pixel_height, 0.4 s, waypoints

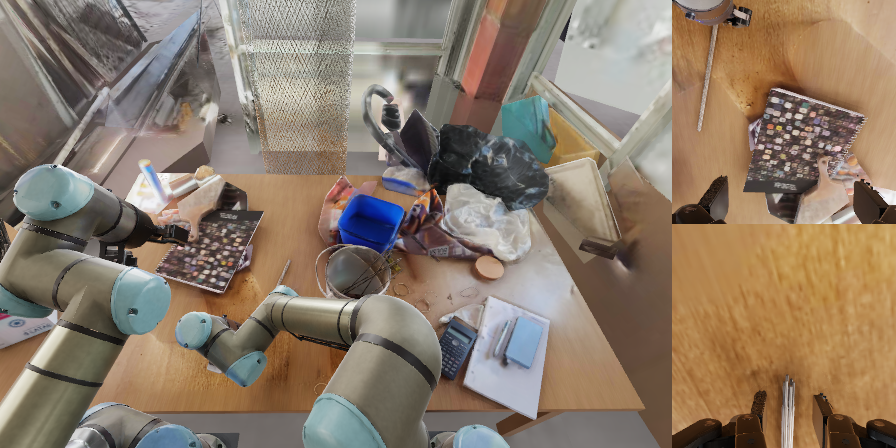R -233 954 395, 16 93 33, -96 8 26, 35. L -372 573 454, -2 89 45, -100 -1 -3, 88. Camera 976, 2 74 67, 100 -2 0

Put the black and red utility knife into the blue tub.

R251339026500500500502
